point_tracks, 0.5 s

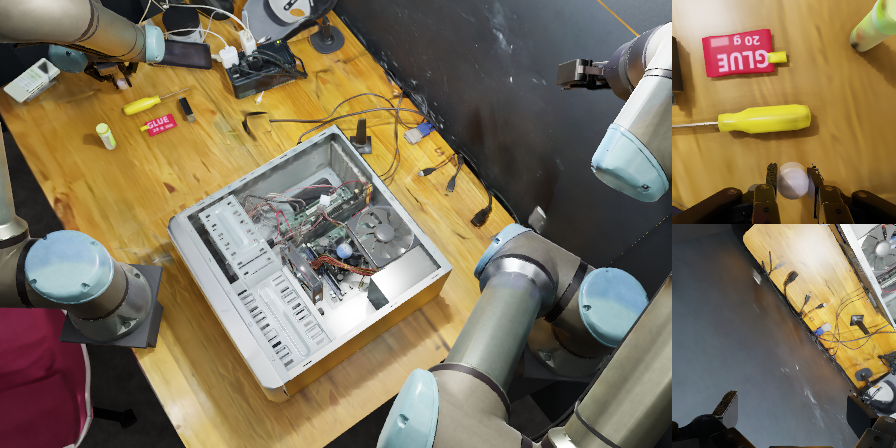R 371 -197 860, 3 -9 100, -100 -7 2, 88. L -539 -358 1534, -1 40 92, -94 30 -14, 27. Camera 1329, 1 -40 -92
0: (638.7, 71.2, 0.741)
1: (637.4, 87.2, 0.859)
2: (560.7, 81.8, 0.861)
10: (105.7, 50.0, 1.424)
11: (112.6, 84.1, 1.531)
12: (131.0, 79.1, 1.538)

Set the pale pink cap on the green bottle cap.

10: (103.9, 46.9, 1.414)
11: (113.4, 80.7, 1.522)
12: (127.2, 76.9, 1.527)
